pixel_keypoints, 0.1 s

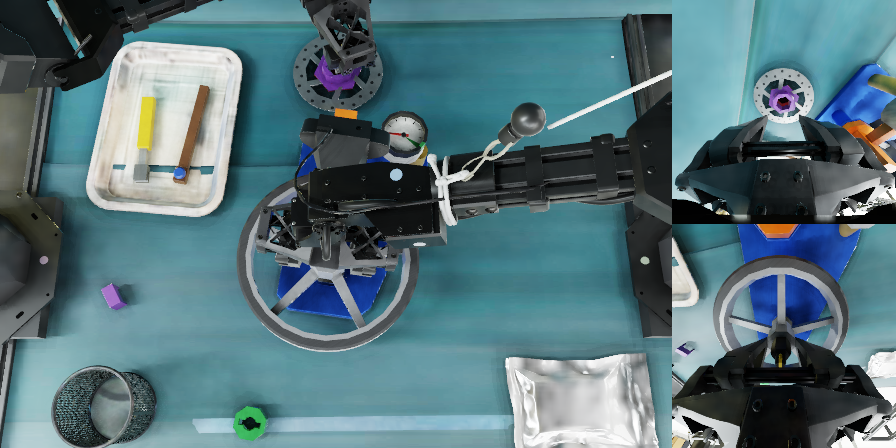R -10 39 712, -2 28 96, 99 15 -2, 44. L -1 -238 796, 1 28 96, 36 89 -27, 54. Camera 775, -1 -28 -96

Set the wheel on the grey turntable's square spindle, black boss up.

R491511502483549501499553502 L498151500509273499488203501
